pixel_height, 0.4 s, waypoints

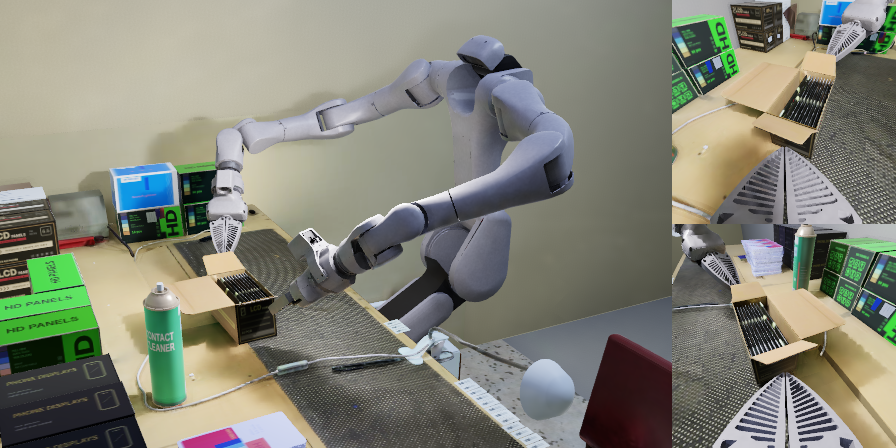R -273 718 1728, 3 64 -76, -100 -1 -4, 0. L -130 723 1458, -61 65 47, 61 0 79, 0. Camera 829, 0 34 94, 100 0 0

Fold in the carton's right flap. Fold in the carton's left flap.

R231254136500500499500 L266289134500501500500
